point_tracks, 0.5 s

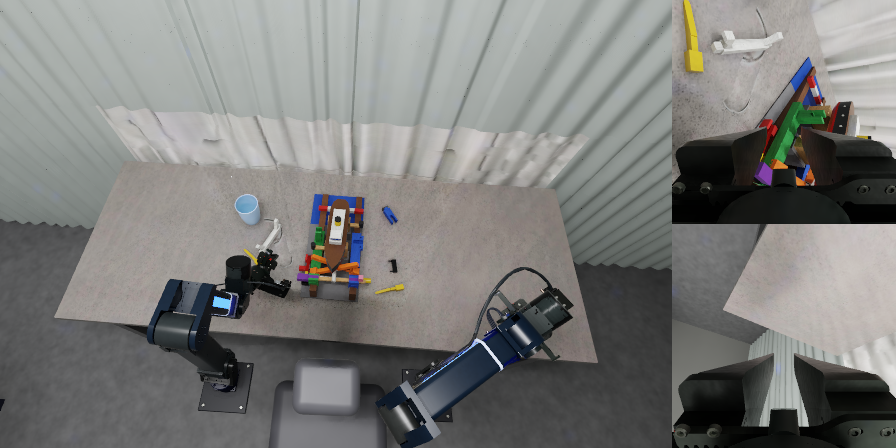R 450 228 851, 52 12 85, -51 -75 42, 19. L -192 112 1103, 37 -35 86, 44 -75 -49, 35. Camera 1173, 0 -47 -88
0: (522.7, 326.8, 0.750)
1: (533.0, 328.0, 0.843)
2: (520.9, 313.7, 0.860)
10: (250.6, 279.5, 1.000)
11: (276.4, 254.2, 1.089)
12: (269.9, 266.8, 1.117)

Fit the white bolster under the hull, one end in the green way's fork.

0: (522.8, 326.8, 0.750)
1: (533.2, 328.2, 0.843)
2: (520.7, 313.5, 0.860)
10: (244.8, 257.7, 1.046)
11: (264.6, 241.9, 1.157)
12: (267.8, 259.1, 1.159)
